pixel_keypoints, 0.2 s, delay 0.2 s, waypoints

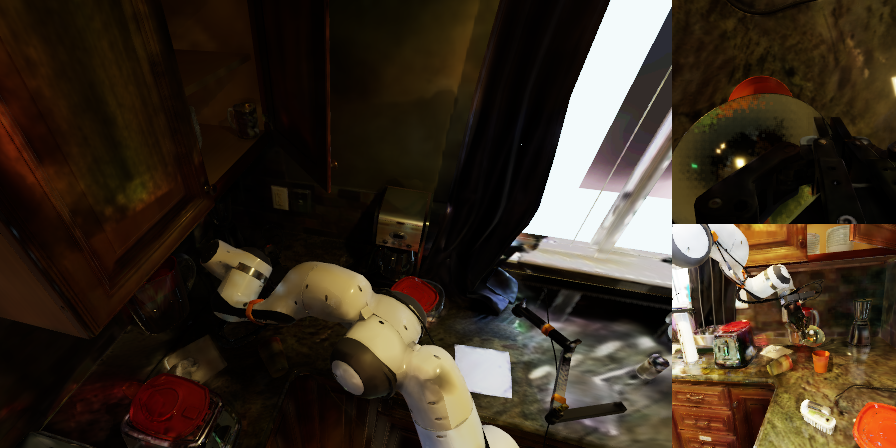R -178 250 1123, 41 53 74, 34 67 -66, 8. Camera 1062, 0 -79 -62

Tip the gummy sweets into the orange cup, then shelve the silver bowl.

R421595511442616505443622511
